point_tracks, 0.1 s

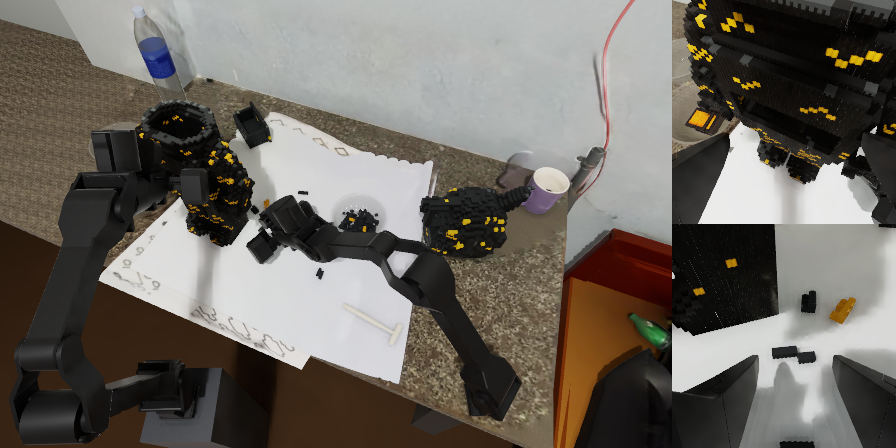R -170 8 981, -59 -15 79, 69 -60 40, 48. L -325 -86 743, -2 -28 96, 100 0 3, 86. Camera 861, 1 -56 -83
0: (293.5, 235.3, 0.886)
1: (260.0, 235.1, 0.968)
2: (280.0, 219.3, 0.995)
10: (141.3, 192.5, 0.628)
11: (197.3, 180.1, 0.744)
12: (142.5, 180.0, 0.741)

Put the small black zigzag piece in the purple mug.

0: (292.4, 235.7, 0.893)
1: (259.3, 235.6, 0.975)
2: (279.1, 219.8, 1.002)
10: (141.1, 192.5, 0.628)
11: (197.2, 180.0, 0.744)
12: (142.4, 179.9, 0.741)
